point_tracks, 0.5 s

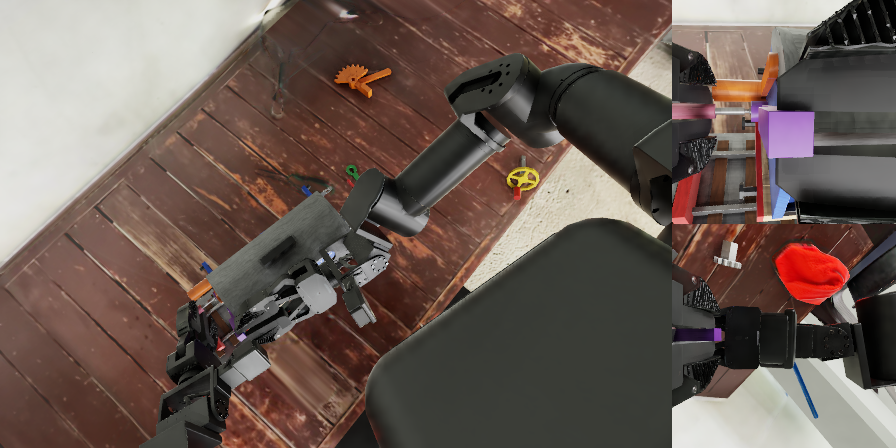R -153 181 741, -83 56 -6, -44 -70 -56, 12. L -265 173 838, -23 -49 84, 45 71 54, 13. Camera 953, 0 -27 -96
0: (304.8, 290.7, 0.748)
1: (251.2, 336.1, 0.750)
2: (240.8, 325.5, 0.732)
10: (195.8, 361.1, 0.737)
11: (203.5, 319.2, 0.847)
12: (192.6, 308.8, 0.829)

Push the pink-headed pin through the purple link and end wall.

0: (304.9, 290.6, 0.748)
1: (249.3, 334.1, 0.747)
2: (242.8, 327.4, 0.735)
10: (203.7, 355.2, 0.740)
11: (208.7, 311.8, 0.847)
12: (202.3, 305.5, 0.836)
